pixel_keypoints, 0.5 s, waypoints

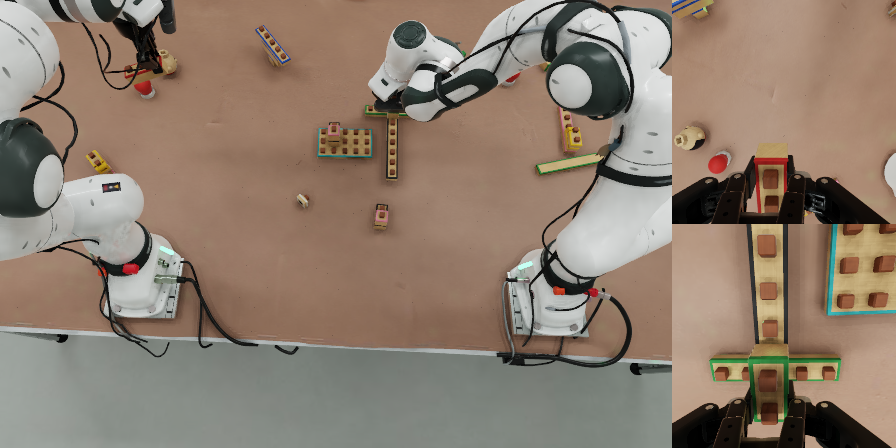R 169 -359 1292, 2 15 99, -100 -4 3, 32. L -427 -381 1045, 0 36 93, 20 91 -35, 32. Camera 1138, -1 -36 -93

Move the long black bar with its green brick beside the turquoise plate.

R561292505560320505553320505 L300203500322266505321257495
